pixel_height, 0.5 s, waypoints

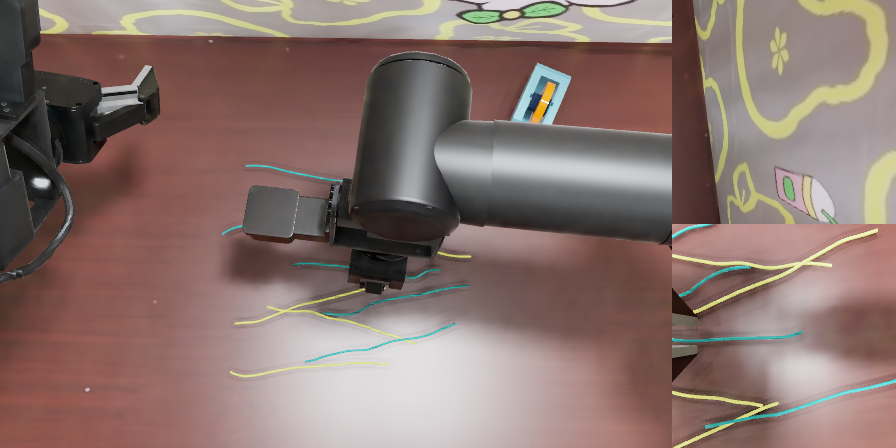R 48 809 182, -1 100 -1, 14 1 99, 15. L -215 624 330, 13 58 80, 99 0 -16, 107. Camera 842, 1 96 27, 100 -1 0

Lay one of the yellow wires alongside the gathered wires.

R414245060501519500506
